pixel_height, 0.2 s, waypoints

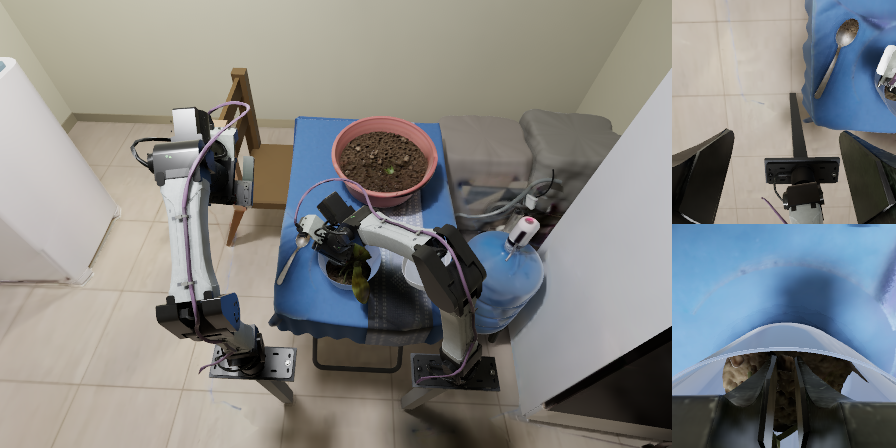R -8 944 456, -42 90 11, 32 3 95, 14. L -238 671 466, 4 88 48, 100 -1 -7, 87. Camera 988, 0 86 52, 100 0 0

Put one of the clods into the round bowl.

R333258052503499502486 L228201317
